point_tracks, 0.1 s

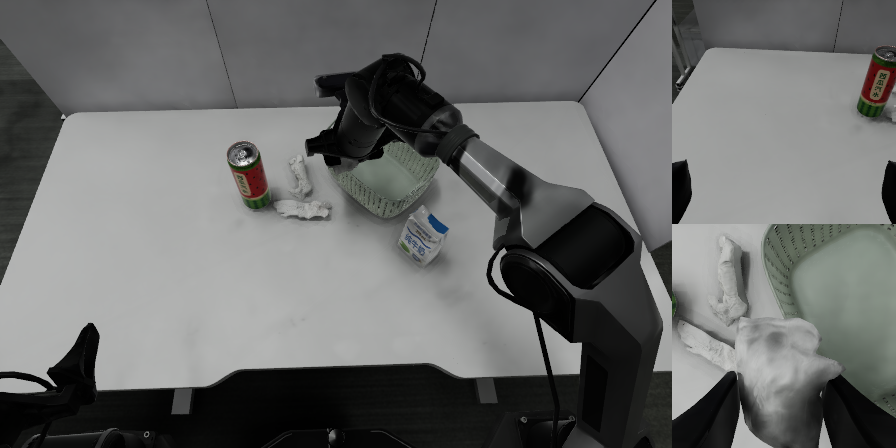R 15 -111 651, -16 18 97, 96 -18 19, 43. L -313 124 411, -9 -58 81, 99 -9 4, 100. Camera 678, 0 -47 -88
0: (361.2, 125.5, 0.535)
1: (326.4, 159.5, 0.645)
2: (363.3, 153.8, 0.657)
10: (-44.3, 468.2, 0.314)
11: (94.0, 337.3, 0.414)
12: (-24.7, 349.6, 0.408)

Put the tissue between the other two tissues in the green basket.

0: (376.9, 112.3, 0.557)
1: (342.1, 144.6, 0.669)
2: (375.7, 144.1, 0.678)
